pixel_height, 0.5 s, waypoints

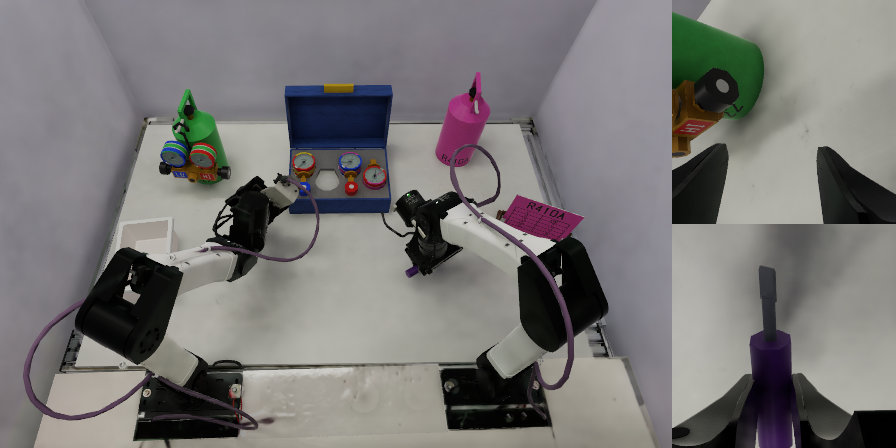R 199 877 429, 25 95 20, 53 4 -85, 17. L -196 823 578, -3 35 94, 65 72 -25, 45. Camera 939, 0 85 52, 100 0 0

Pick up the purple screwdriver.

R398274020496500497483 L201190110518514574499
